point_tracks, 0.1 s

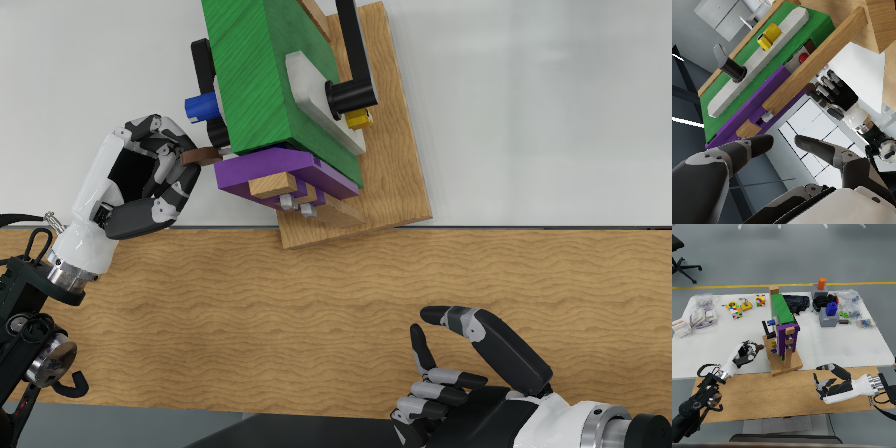R 65 74 648, -61 -72 33, -31 60 74, 17, tips -4 117 203, -4 155 208, -13 120 143, -34 125 144, -52 130 146. L -124 -58 748, 88 -18 -45, -12 -98 15, 10, tips 10 120 204, 12 152 207, 20 119 144, 41 125 145, 59 131 146. Camera 859, -21 -8 -97
0: (526.5, 446.7, 0.609)
1: (430.1, 307.6, 0.635)
2: (411.5, 332.2, 0.662)
3: (-0.004, 0.117, 0.203)
4: (-0.004, 0.155, 0.208)
5: (-0.013, 0.120, 0.143)
6: (-0.034, 0.125, 0.144)
7: (-0.052, 0.130, 0.146)
10: (94.9, 185.9, 0.802)
11: (194.3, 142.4, 0.750)
12: (197.6, 175.4, 0.746)
13: (0.010, 0.120, 0.204)
14: (0.012, 0.152, 0.207)
15: (0.020, 0.119, 0.144)
16: (0.041, 0.125, 0.145)
17: (0.059, 0.131, 0.146)

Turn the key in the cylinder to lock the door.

0: (525.3, 442.7, 0.606)
1: (429.5, 301.1, 0.628)
2: (407.5, 330.3, 0.661)
3: (-0.004, 0.118, 0.203)
4: (-0.004, 0.154, 0.208)
10: (99.0, 186.2, 0.802)
11: (197.9, 147.7, 0.748)
12: (200.0, 169.5, 0.745)
14: (0.012, 0.152, 0.208)
